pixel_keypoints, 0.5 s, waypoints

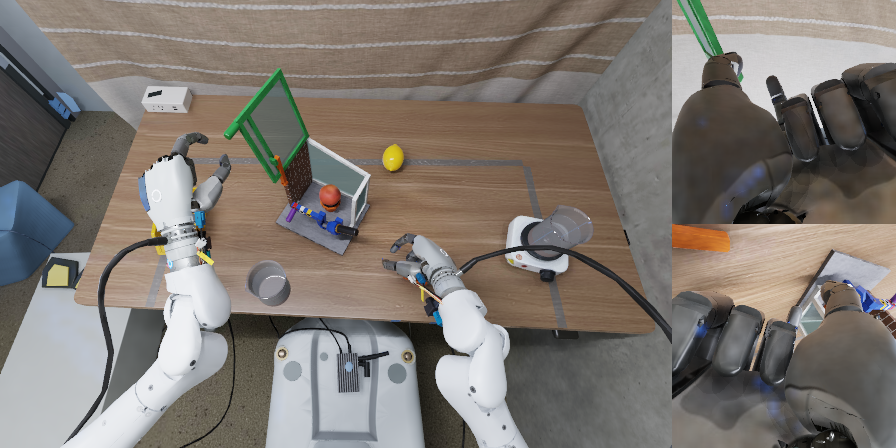R 125 76 781, -57 23 79, -57 59 -58, 29, tips -55 -142 236, -52 -180 237, -26 -143 137, -5 -145 133, 14 -152 126. L -223 -133 613, 20 -58 79, -69 -66 -30, 32, tips -61 148 217, -60 190 218, -29 154 120, -8 155 117, 11 162 110. Camera 863, -2 -42 -91

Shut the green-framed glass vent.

R594536500560538502548560497t500500500i500500500l500500500 L349441500370369488396401494t500501500i500499500m500500500
